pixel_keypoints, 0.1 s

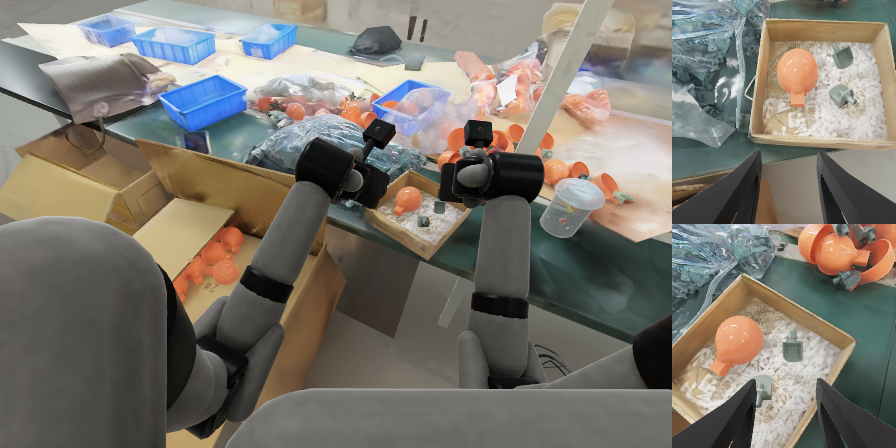R 240 -76 669, 5 -7 100, 99 12 -4, 38. L 76 -71 655, 46 6 89, 77 46 -43, 35. Base. Camera 581, 0 -69 -72

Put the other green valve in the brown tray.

done
